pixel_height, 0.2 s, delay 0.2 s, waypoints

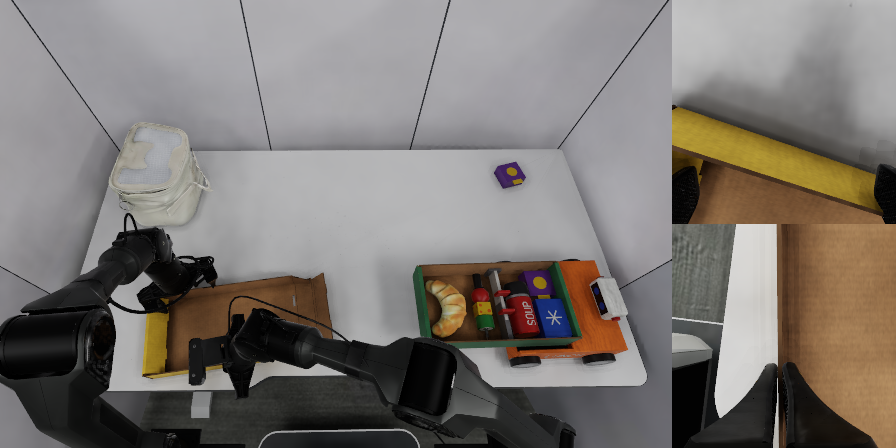R -199 815 147, -39 92 -2, -15 -4 99, 3. L -308 819 286, 3 100 -3, 86 -1 52, 99. Camera 856, 0 87 49, 100 0 0

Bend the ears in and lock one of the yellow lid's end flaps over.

R241368016497499492497 L179302039500463502501
